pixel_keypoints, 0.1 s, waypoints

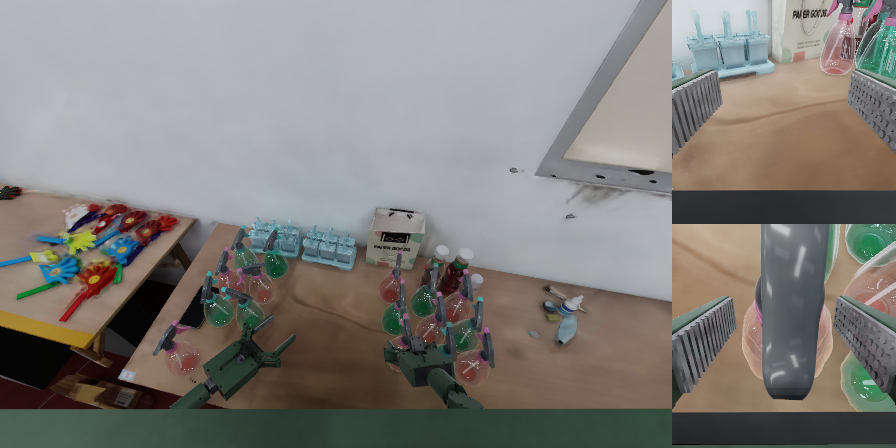R 187 336 818, -8 10 99, 99 -9 8, 69. L -149 291 825, 65 -40 64, 75 47 -46, 82. Base. Camera 926, 0 -69 -73

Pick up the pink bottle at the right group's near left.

R581701500554680501578676499 L418689505468671494444630503 B500500498
